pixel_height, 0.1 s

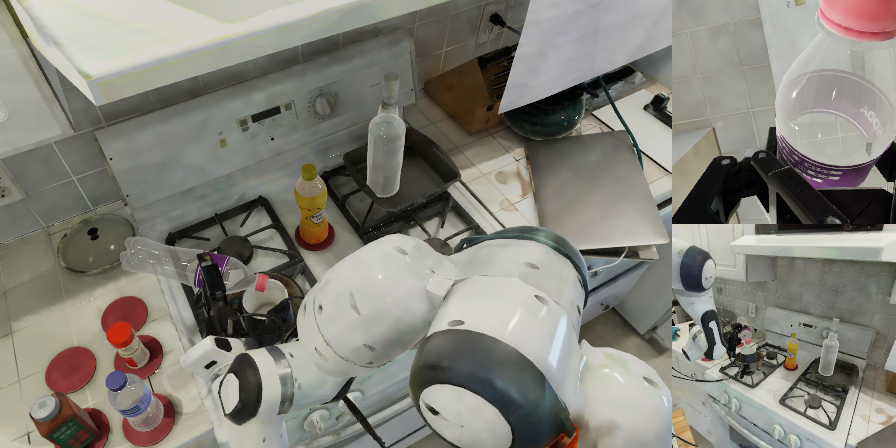R -236 773 499, -39 -3 92, -17 98 -5, 64. Camera 959, 0 79 61, 100 0 0

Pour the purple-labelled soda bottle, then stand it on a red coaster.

R204268186500500500460
